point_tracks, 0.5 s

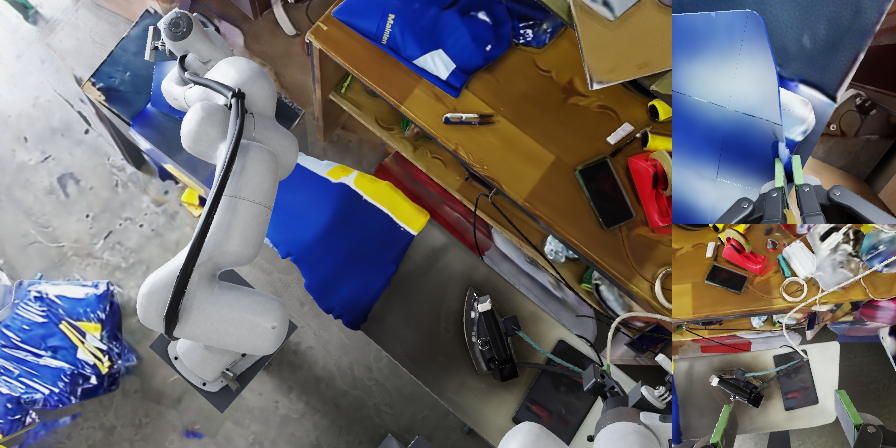R 467 261 1339, 32 -22 92, 78 62 -12, 88. L -335 -415 2128, 1 2 100, 5 -100 2, 9. Camera 1777, 0 -16 -99
0: (627.3, 419.7, 1.229)
1: (600.2, 365.3, 1.346)
2: (655.1, 408.5, 1.333)
10: (196.0, 50.0, 2.008)
11: (204.7, 55.1, 2.129)
12: (204.1, 66.6, 2.128)

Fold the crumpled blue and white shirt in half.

10: (196.7, 50.4, 2.009)
11: (205.1, 56.6, 2.130)
12: (204.6, 65.8, 2.129)
